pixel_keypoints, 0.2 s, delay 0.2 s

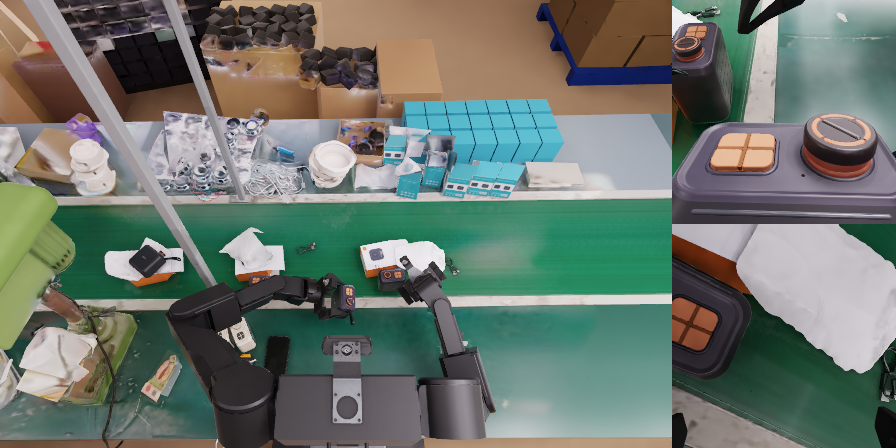R 270 184 1335, 4 -2 100, 80 -60 -5, 99. L 26 241 1292, 90 25 36, -1 84 -54, 89. Camera 1330, -3 -54 -84

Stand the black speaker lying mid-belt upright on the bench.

R587594501 L481627510518648497518618479
